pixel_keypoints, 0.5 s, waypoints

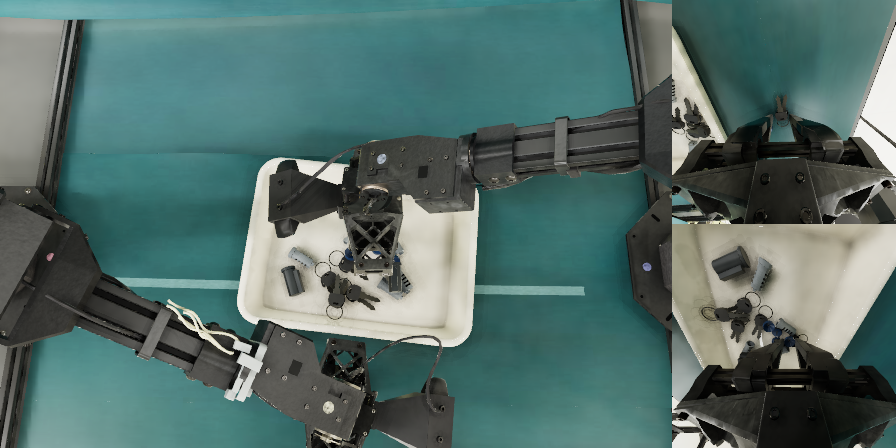R 47 4 802, 3 29 96, 0 -96 29, 18. L 1 226 748, 0 28 96, -13 95 -28, 28. Camera 797, -2 -29 -96

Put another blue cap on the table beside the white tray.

R537419452535489460535454458 L497740452493773460499718459
